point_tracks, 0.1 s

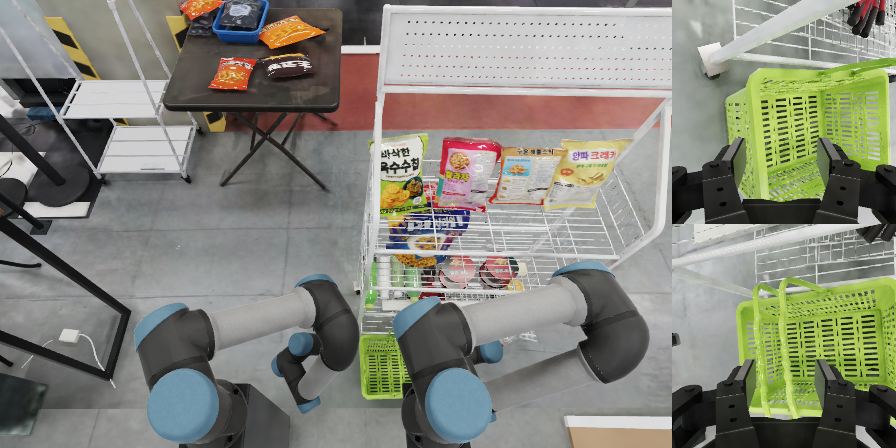R 343 434 1355, -37 25 90, 92 26 30, 42. L 45 480 1504, 59 27 76, 80 -26 -54, 49. Camera 1853, -1 -52 -85
0: (454.2, 347.4, 1.247)
1: (425.0, 344.7, 1.345)
2: (439.8, 347.6, 1.364)
10: (328.9, 345.0, 1.413)
11: (354.7, 344.9, 1.485)
12: (340.3, 346.5, 1.523)

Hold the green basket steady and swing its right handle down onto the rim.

0: (451.4, 348.9, 1.260)
1: (422.7, 346.0, 1.358)
2: (437.3, 348.6, 1.377)
10: (330.6, 348.5, 1.421)
11: (355.8, 347.6, 1.496)
12: (341.2, 349.2, 1.532)
